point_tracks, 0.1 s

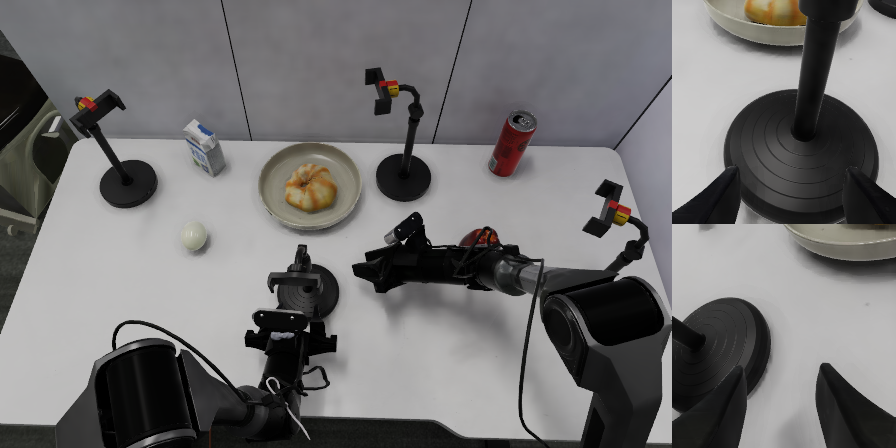R 53 70 874, -78 3 62, 55 -43 71, 34. L -65 150 840, 9 -48 87, 100 4 -8, 52. Camera 846, -1 -51 -86
0: (426.3, 265.4, 0.800)
1: (357.9, 271.1, 0.855)
2: (373.3, 256.3, 0.893)
10: (285.4, 363.3, 0.735)
11: (319.0, 313.1, 0.837)
12: (277.4, 311.0, 0.843)

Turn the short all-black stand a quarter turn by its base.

0: (414.5, 264.7, 0.804)
1: (347.5, 269.8, 0.861)
2: (363.6, 256.0, 0.899)
10: (273.9, 374.4, 0.722)
11: (307.9, 320.1, 0.821)
12: (270.3, 322.6, 0.832)
